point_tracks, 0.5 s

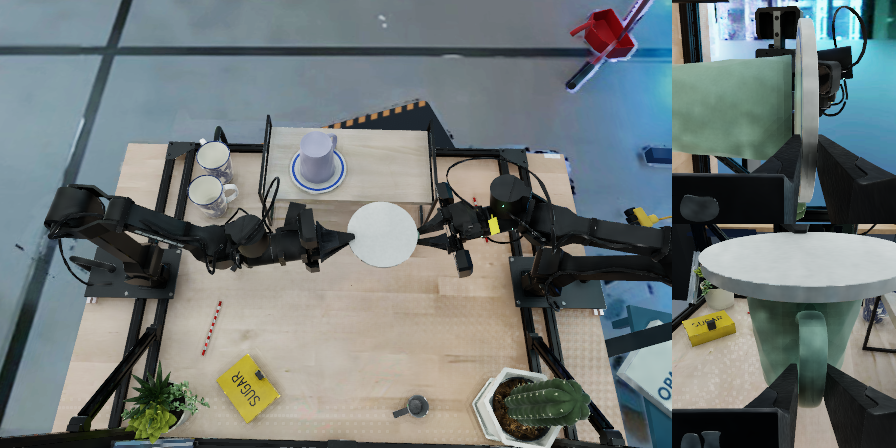R 162 28 854, -95 24 20, -14 -91 39, 12. L 24 29 804, 99 -13 6, 0 -40 -92, 7. Camera 1026, 0 -40 -92
0: (477.1, 223.7, 0.831)
1: (418.3, 245.2, 0.848)
2: (414.8, 230.4, 0.860)
10: (285.8, 247.7, 0.797)
11: (349.0, 236.4, 0.792)
12: (348.5, 241.7, 0.817)

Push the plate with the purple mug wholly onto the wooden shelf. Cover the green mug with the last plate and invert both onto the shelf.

0: (477.1, 223.7, 0.831)
1: (417.6, 242.3, 0.850)
2: (415.4, 233.2, 0.858)
10: (286.1, 249.4, 0.804)
11: (348.7, 238.6, 0.802)
12: (348.4, 242.3, 0.820)
